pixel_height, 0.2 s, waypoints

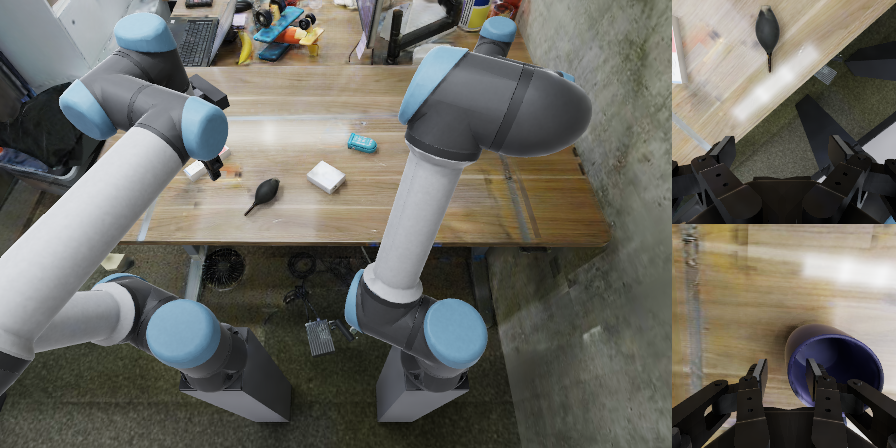R 360 821 832, 0 100 0, -100 0 -8, 36. L -292 623 524, -1 100 -3, 74 -1 -68, 85. Camera 918, -2 86 52, 100 2 0

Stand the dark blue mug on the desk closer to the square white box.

R464125089500500500501
